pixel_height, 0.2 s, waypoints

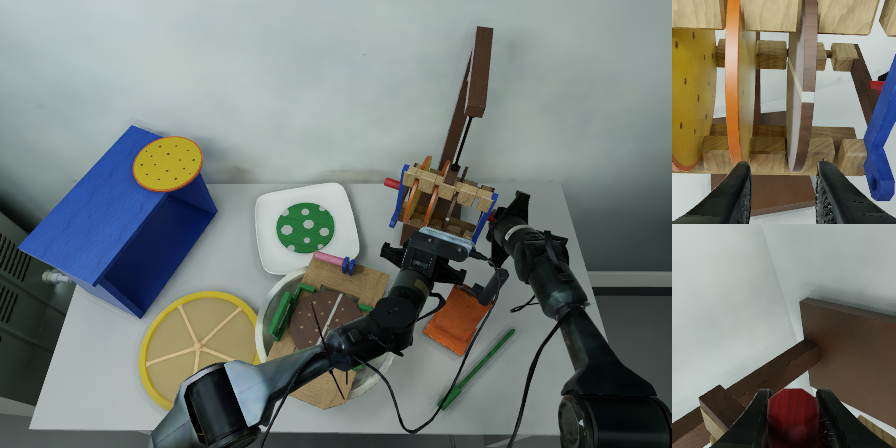R 301 756 459, 4 68 73, -29 71 -64, 17. L 157 709 387, 39 39 83, 91 -3 -41, 26. Camera 944, -2 86 51, 100 2 0

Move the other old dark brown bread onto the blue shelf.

R498219188500500500483 L437238240505499500501
